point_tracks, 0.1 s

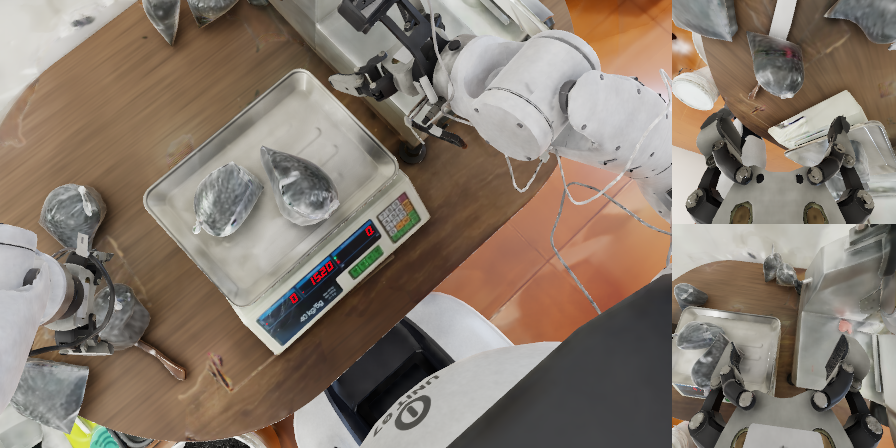R 33 -224 630, -62 -44 65, 64 -76 11, 120. L -325 110 707, -1 23 97, -1 -97 23, 120. Camera 875, 0 -18 -98
0: (435.8, 65.8, 0.552)
1: (326.4, 84.4, 0.622)
2: (398.6, 2.6, 0.637)
10: (56.7, 294.5, 0.590)
11: (107.1, 253.3, 0.723)
12: (96.8, 355.0, 0.691)

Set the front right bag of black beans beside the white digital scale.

10: (50.4, 298.7, 0.594)
11: (99.5, 257.8, 0.728)
12: (91.3, 359.3, 0.694)
